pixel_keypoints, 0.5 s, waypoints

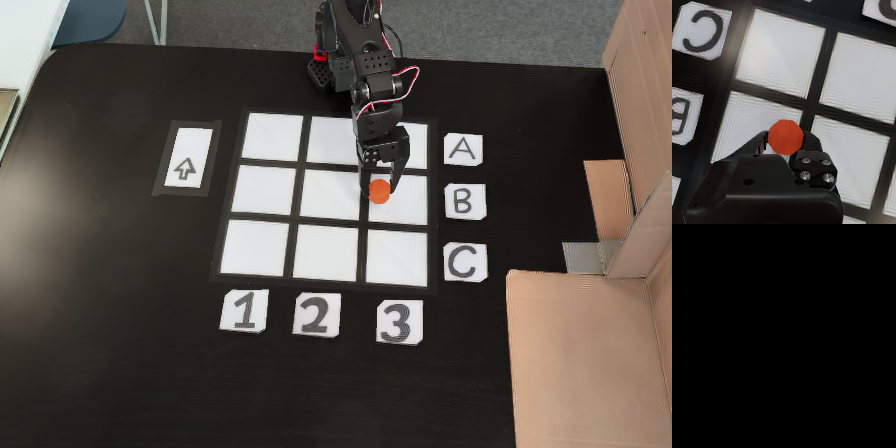R 63 -51 893, 9 78 63, -98 19 -10, 29. Camera 787, 1 -51 -86

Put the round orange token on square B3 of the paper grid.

R554342518565448516552453519
